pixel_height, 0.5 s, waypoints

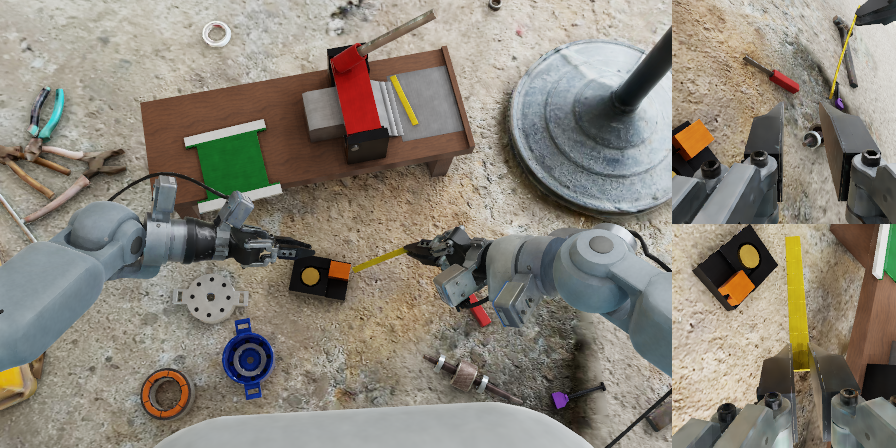R 113 977 259, -66 70 28, -45 -67 60, 10. L -46 996 266, 93 37 3, 31 -73 -61, 20. Camera 1197, 0 96 29, 100 0 0

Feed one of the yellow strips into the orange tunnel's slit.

R410249221500500500490 L320255204516530477501
